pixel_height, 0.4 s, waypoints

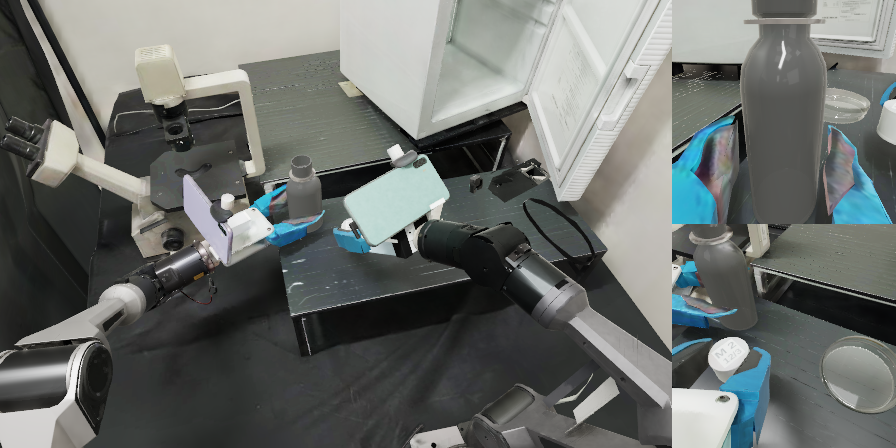R 26 567 489, -50 56 66, 80 0 60, 39. L -53 572 562, 81 -1 59, 59 0 -81, 53. Camera 776, 0 75 66, 100 1 0

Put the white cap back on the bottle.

R355202278499501499489 L308203203500500501491
